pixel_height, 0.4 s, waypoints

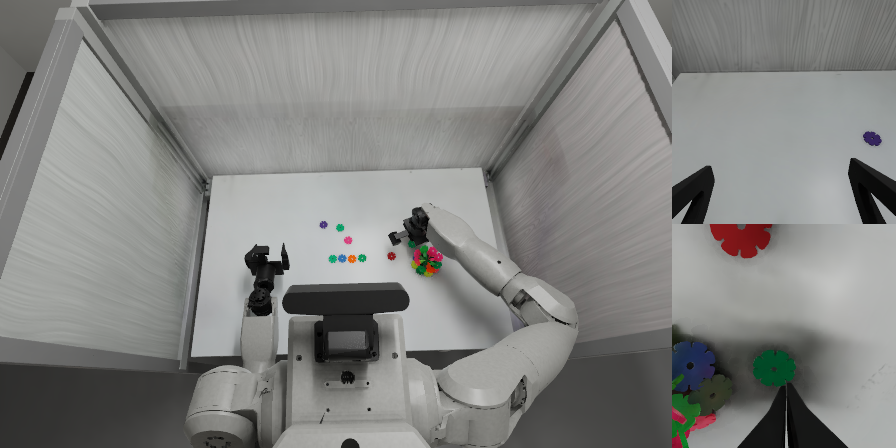R 262 1280 486, 0 100 0, -37 0 93, 1. L -240 1151 409, -1 35 94, 100 -2 2, 89. Camera 1313, -2 92 39, 100 2 0

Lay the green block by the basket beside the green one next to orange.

R413239025500500500499
